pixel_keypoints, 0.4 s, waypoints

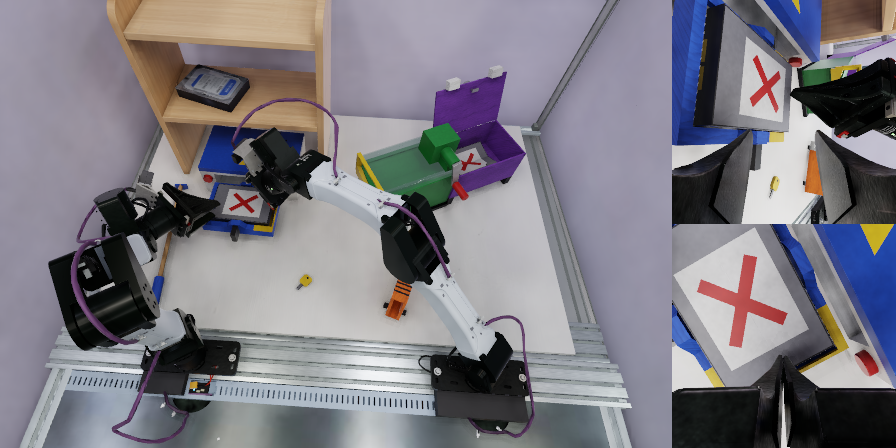R -169 -63 964, -56 6 83, 57 -70 43, 0. L -290 -36 908, 55 -52 65, 44 -49 -76, 48. Camera 888, 2 -52 -85

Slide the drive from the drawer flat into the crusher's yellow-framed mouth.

R454453501429466501434457501 L332535529377478511373500521
